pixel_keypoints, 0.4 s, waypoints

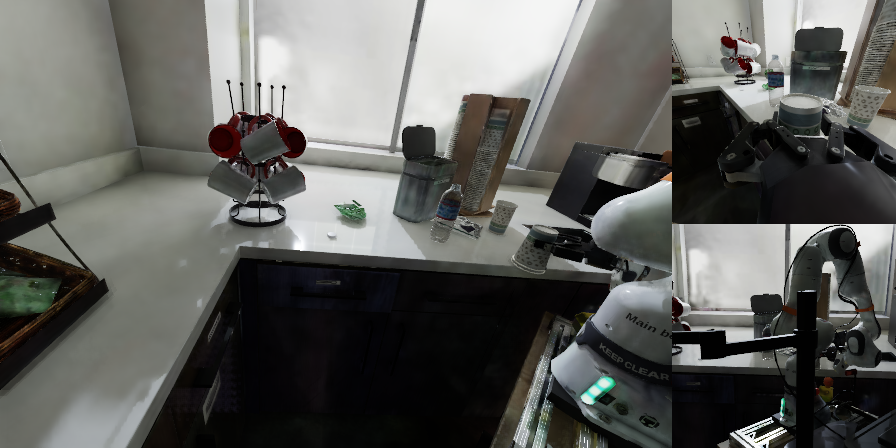R 582 44 776, -80 -24 56, 60 -26 75, 71. Camera 392, 11 -90 -42

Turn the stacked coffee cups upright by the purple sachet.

R752548509697538503698522512
